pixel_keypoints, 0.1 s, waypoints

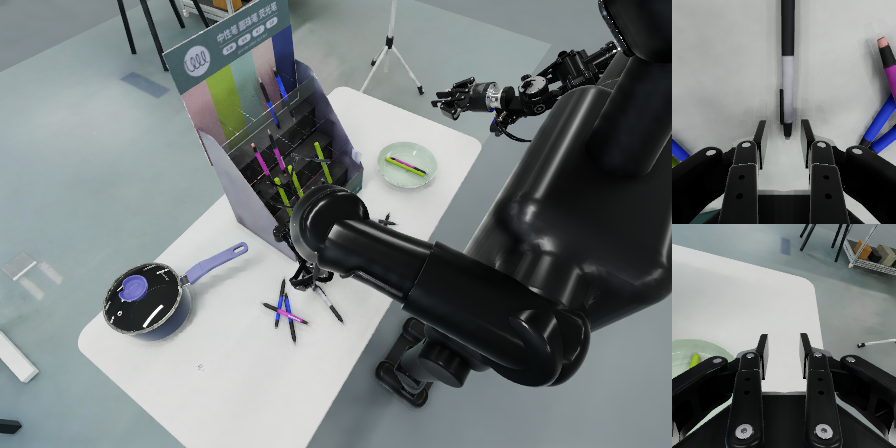R 297 -361 1020, -66 -22 72, 52 -83 22, 30. L -46 149 891, 1 54 84, -81 49 -31, 32. Camera 860, 0 -55 -84

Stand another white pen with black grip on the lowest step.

R640313500597327499606305501 L479557499475596500488582497
